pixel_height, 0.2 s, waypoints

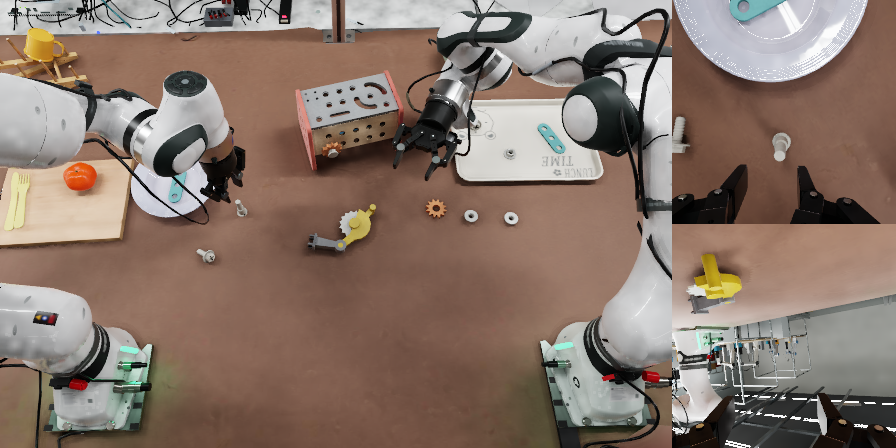R 149 885 565, -46 16 -87, 88 -8 -47, 72. L -263 932 547, -1 100 0, 49 0 87, 44. Camera 1049, -2 90 44, 100 2 0

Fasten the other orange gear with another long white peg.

R411171163500500500501 L235194096499500499501
